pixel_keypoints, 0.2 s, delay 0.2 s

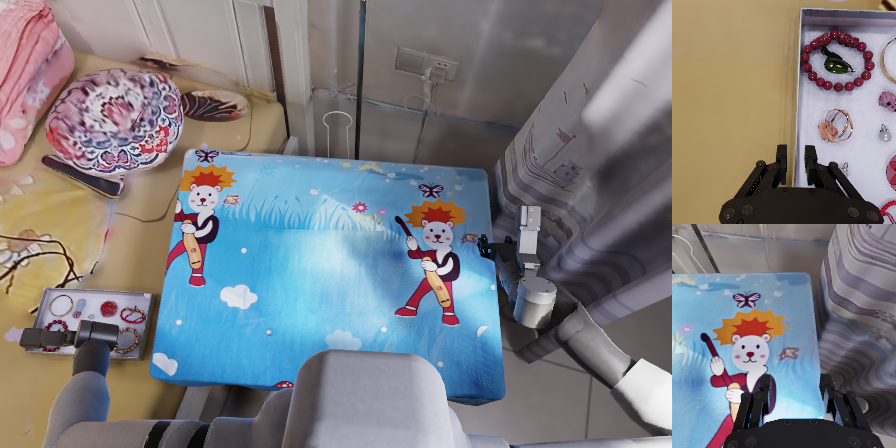R 350 35 1124, 4 -40 92, 100 6 -2, 46. L -659 329 1318, -54 33 77, 4 -91 42, 17. Camera 1410, 1 -42 -91

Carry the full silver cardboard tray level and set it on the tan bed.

R674562500643522500676525500 L252681446246678452242704449
